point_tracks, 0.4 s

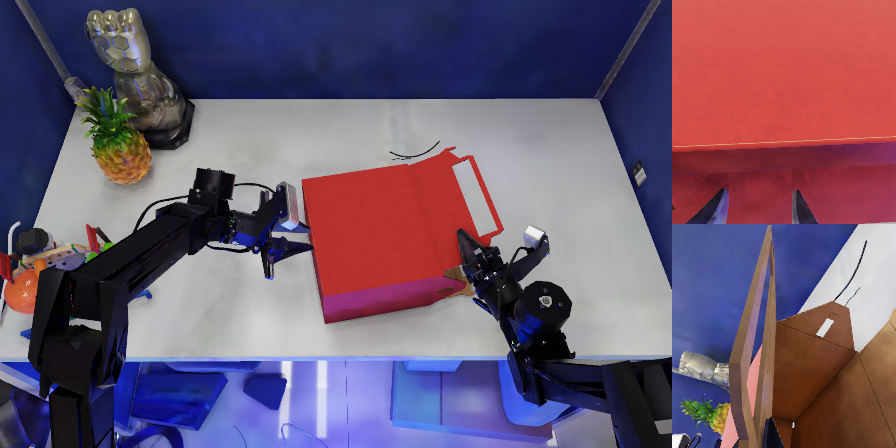R 202 22 811, -37 -74 55, 41 41 82, 3. L -53 24 886, 89 15 44, 12 84 -52, 31. Camera 846, 0 -52 -85
0: (503.9, 299.5, 0.745)
1: (460.8, 234.8, 0.802)
2: (463.6, 240.2, 0.820)
10: (239.4, 228.2, 0.834)
11: (307.3, 250.6, 0.873)
12: (304.7, 225.8, 0.899)

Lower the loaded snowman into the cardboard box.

0: (507.9, 298.7, 0.745)
1: (469.3, 232.8, 0.805)
2: (471.7, 238.0, 0.821)
10: (224.6, 230.3, 0.829)
11: (293.2, 252.6, 0.870)
12: (291.0, 228.0, 0.896)
